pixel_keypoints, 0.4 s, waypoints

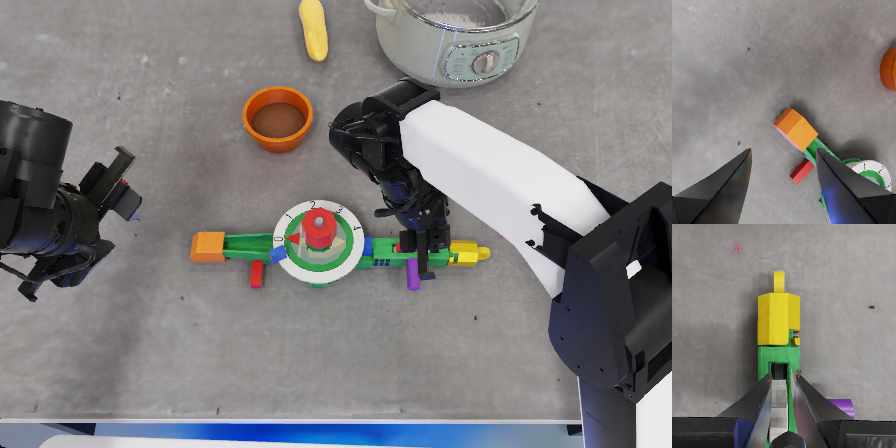R 125 20 715, 36 44 82, -3 88 -47, 11. L -234 6 606, 13 6 99, 61 -79 -3, 40. Camera 706, 2 -46 -89

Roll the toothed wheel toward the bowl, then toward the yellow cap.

R537452497565506496565535499 L214496501303473501267544501
